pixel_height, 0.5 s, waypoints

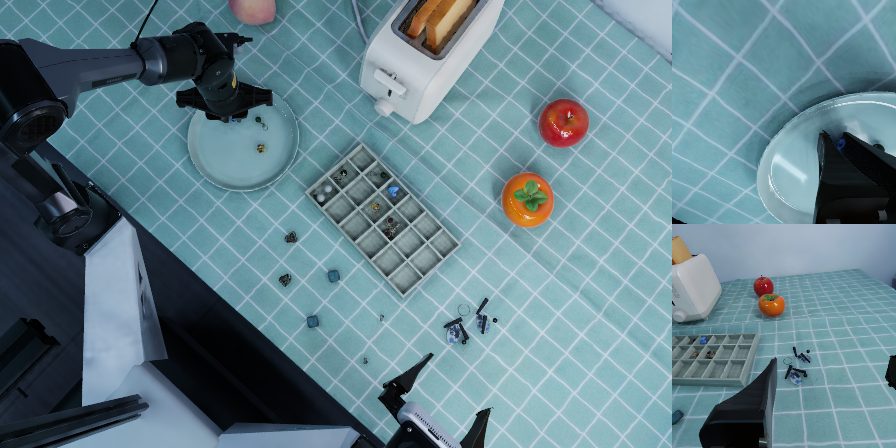R 153 905 -58, 62 37 69, 72 7 -69, 100. L -176 1010 375, 0 100 0, 100 0 2, 13. Camera 1030, -1 98 19, 100 1 0

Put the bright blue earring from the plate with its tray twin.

R454391125 L243114055501506498487
